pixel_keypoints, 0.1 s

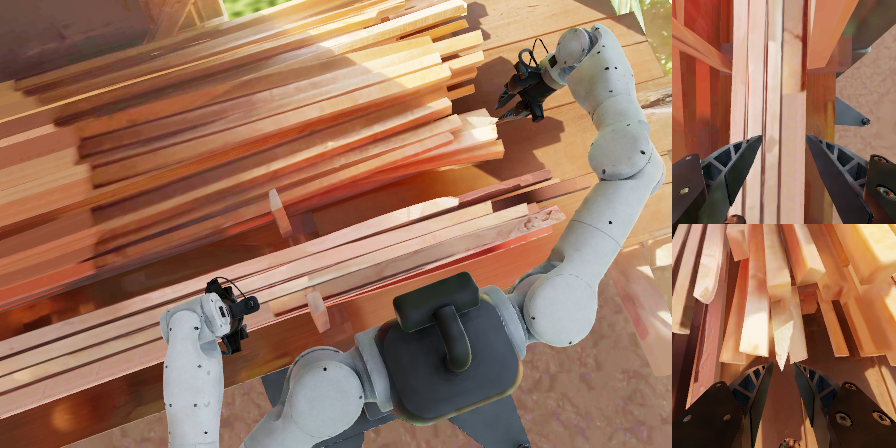R 395 -265 1468, -47 37 80, -21 -93 30, 25. L -209 188 1309, 15 9 98, 34 93 -14, 53. Camera 1514, 0 -25 -97

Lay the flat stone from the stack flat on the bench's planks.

R698289505666344505661324504 L382638500407660500396607500
